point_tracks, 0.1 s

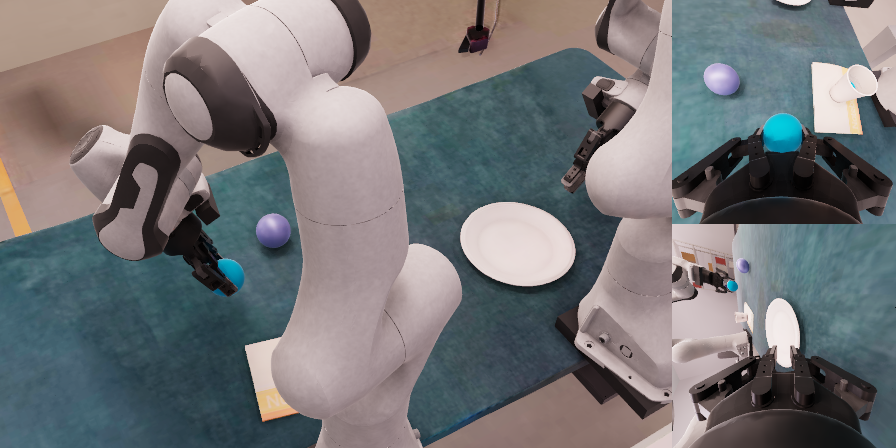R 432 -81 1497, -64 76 1, 41 33 85, 22. L -183 85 1344, 50 59 63, 30 57 -77, 50. Camera 1118, 0 -68 -73
0: (616.1, 129.1, 1.495)
1: (571.4, 175.2, 1.479)
2: (575.2, 184.0, 1.515)
10: (178.6, 232.7, 1.268)
11: (228.2, 289.4, 1.317)
12: (219.8, 263.0, 1.371)

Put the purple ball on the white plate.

0: (614.3, 128.9, 1.495)
1: (569.5, 174.8, 1.477)
2: (573.8, 184.2, 1.516)
10: (178.5, 232.7, 1.268)
11: (225.7, 281.7, 1.333)
12: (222.1, 270.3, 1.356)
